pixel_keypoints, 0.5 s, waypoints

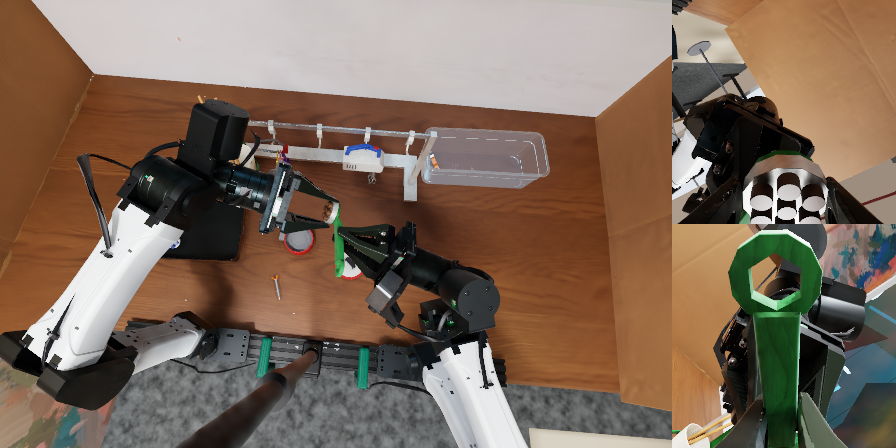R 11 18 491, -92 -38 -14, 37 -66 -65, 13. L -15 -21 515, 93 26 27, 32 -93 -20, 36. Camera 871, 1 -34 -94

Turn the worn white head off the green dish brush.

R580563497505525489511511506 L398438488480465494475484480
